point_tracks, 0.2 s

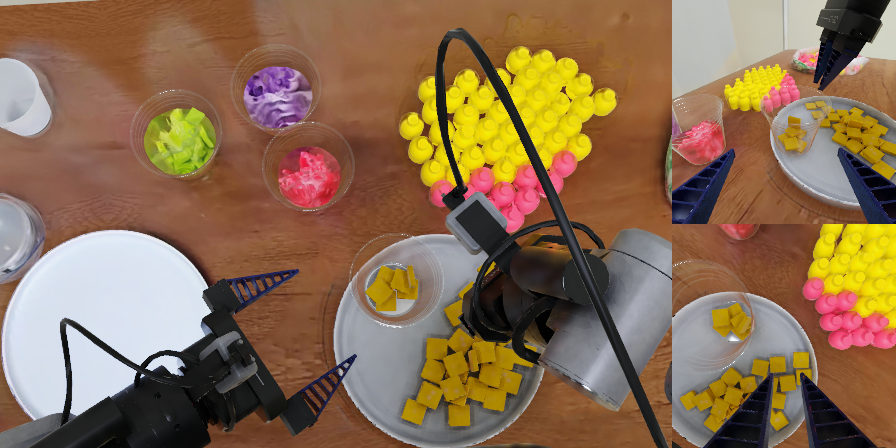R 158 55 924, -22 -8 97, 76 -64 12, 29. L -17 95 912, 81 -50 31, 56 81 -15, 103. Camera 1003, 0 -19 -98
0: (540.8, 295.8, 0.807)
1: (471.5, 293.0, 0.921)
2: (506.4, 262.2, 0.927)
10: (219.7, 382.7, 0.875)
11: (353.6, 368.1, 0.903)
12: (286.1, 267.9, 0.921)

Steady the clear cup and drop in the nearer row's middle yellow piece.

0: (540.9, 296.0, 0.808)
1: (471.6, 293.2, 0.921)
2: (506.4, 262.3, 0.927)
10: (221.3, 382.8, 0.875)
11: (355.1, 368.2, 0.903)
12: (287.6, 268.0, 0.922)
